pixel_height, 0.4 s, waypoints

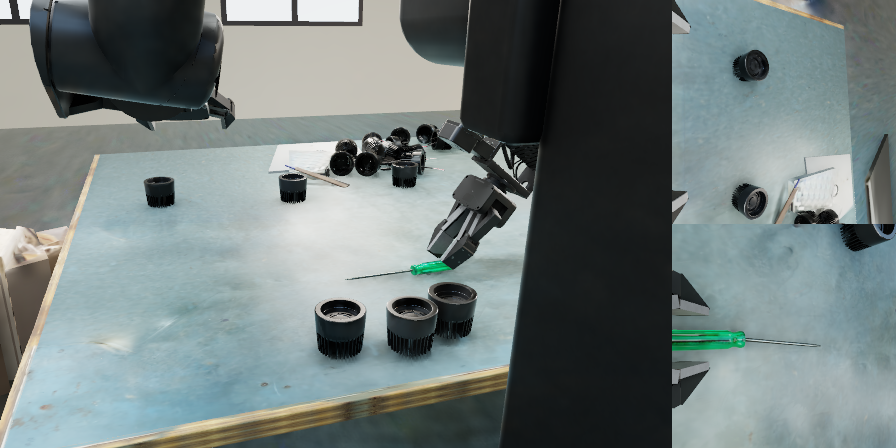R 170 341 807, -58 79 -21, -33 0 94, 37. L -240 178 947, -10 60 79, 99 0 13, 107. Camera 371, 0 34 94, 100 -1 0

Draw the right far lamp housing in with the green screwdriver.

R444260018500501501495
